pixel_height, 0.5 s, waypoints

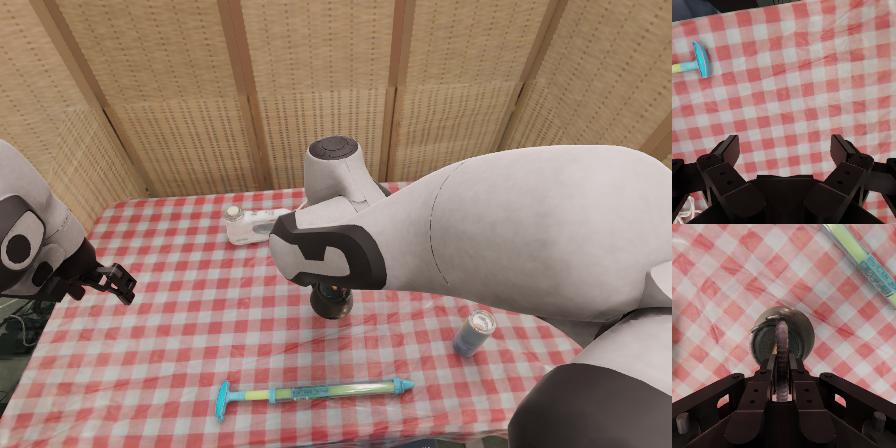R -6 648 417, -1 100 2, -69 1 -73, 10. L -408 583 324, 0 100 0, -99 0 10, 85. Camera 834, 0 76 65, 100 0 0

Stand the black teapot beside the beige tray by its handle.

R291266184498502499490 L104296253500500500499
